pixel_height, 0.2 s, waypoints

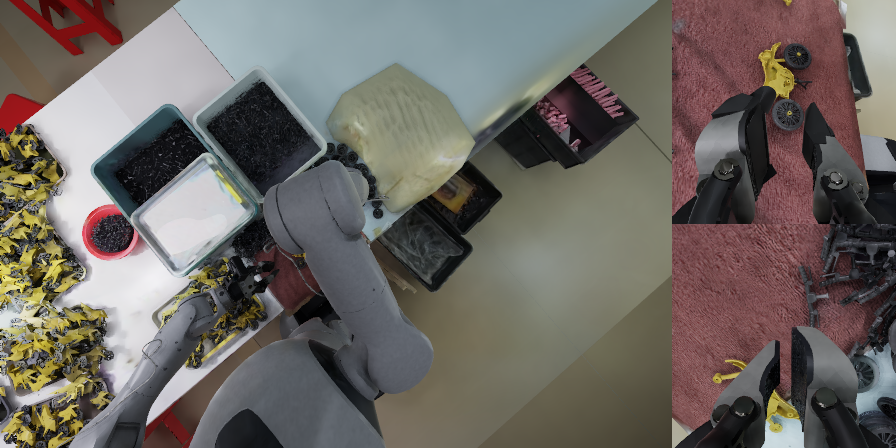R -48 865 93, -31 94 -11, 6 13 99, 6. L -200 812 -103, 80 36 48, 60 -34 -73, 15. Camera 930, 0 100 5, 100 0 0

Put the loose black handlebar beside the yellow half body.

R323208060507488496506 L269273120500500500499
